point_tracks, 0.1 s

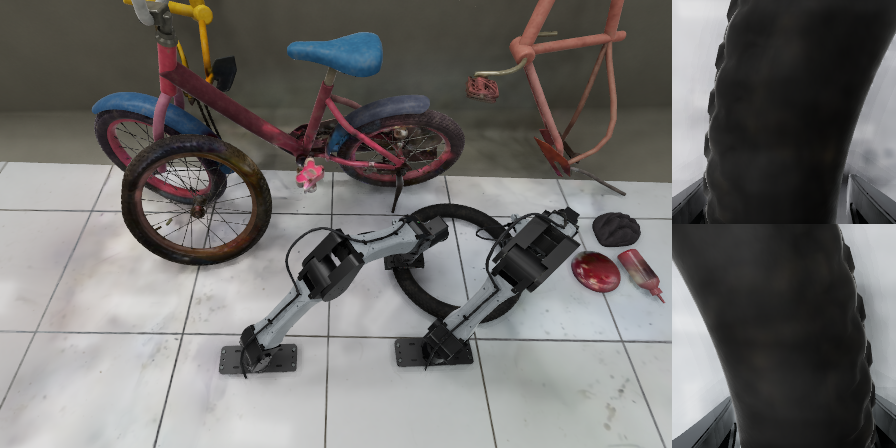R 541 101 1073, -3 35 94, 100 -4 5, 62. L 192 117 1060, -2 35 94, 100 -4 3, 65. Camera 980, 0 -53 -85
0: (534.2, 245.4, 0.961)
1: (499.2, 257.6, 1.071)
2: (525.4, 256.3, 1.076)
10: (407.6, 251.7, 0.948)
11: (413.3, 262.1, 1.062)
12: (385.4, 263.4, 1.059)

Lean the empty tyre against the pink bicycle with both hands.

0: (533.8, 245.7, 0.962)
1: (505.6, 257.5, 1.073)
2: (518.3, 256.9, 1.075)
10: (407.3, 251.5, 0.948)
11: (406.2, 262.2, 1.061)
12: (391.9, 262.8, 1.060)
